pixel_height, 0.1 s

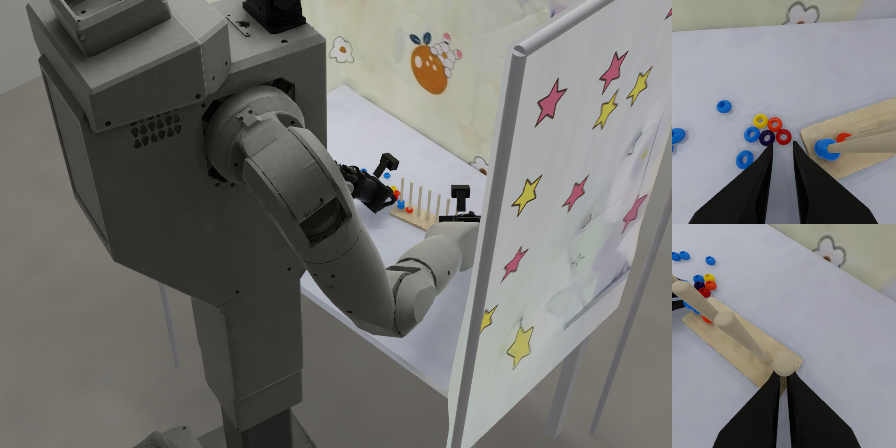R 289 1534 1598, -1 67 75, 100 1 1, 7. L 134 1548 1721, 59 67 45, 60 0 -80, 23. Base. Camera 1563, 0 69 72, 100 0 0

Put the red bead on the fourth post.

R454229027499500501496 L392197016500500500500 B500500500
